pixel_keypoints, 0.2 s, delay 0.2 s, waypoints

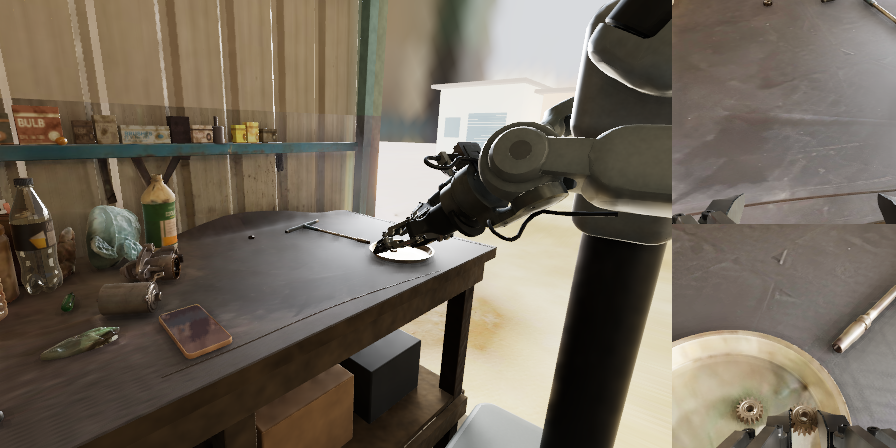R 204 26 1093, -73 67 15, -6 -28 96, 19. L 109 45 657, -42 39 82, 86 -10 50, 89. Camera 355, 1 -97 -26

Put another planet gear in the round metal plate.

R607476469579519471576516455
